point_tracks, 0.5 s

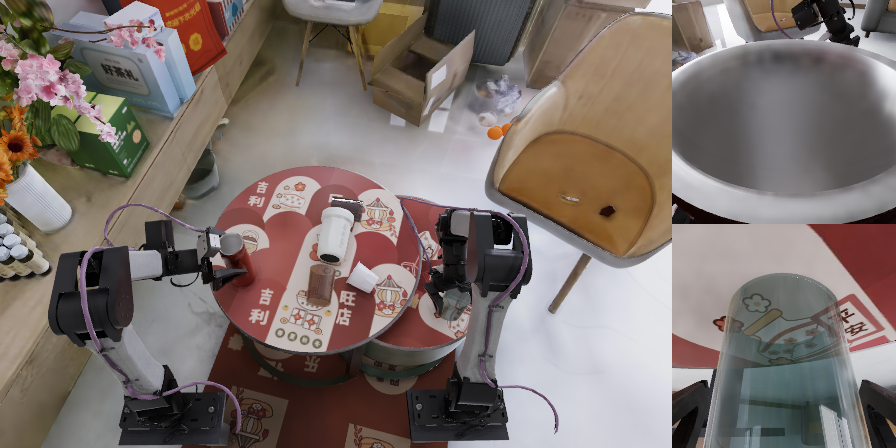R 309 212 1033, 14 89 42, 96 -22 16, 88. L -238 77 970, 94 -9 34, 27 82 -51, 89. Camera 975, 2 -54 -84
0: (454.6, 266.5, 0.983)
1: (435.9, 311.1, 1.025)
2: (474.1, 300.5, 1.042)
10: (185.9, 261.6, 0.929)
11: (241.6, 275.2, 0.942)
12: (235.3, 236.8, 0.997)

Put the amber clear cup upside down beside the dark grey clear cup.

0: (455.6, 261.6, 0.966)
1: (436.7, 308.5, 1.002)
2: (476.1, 298.2, 1.020)
10: (183.6, 263.5, 0.922)
11: (239.6, 277.8, 0.935)
12: (233.6, 240.1, 0.995)
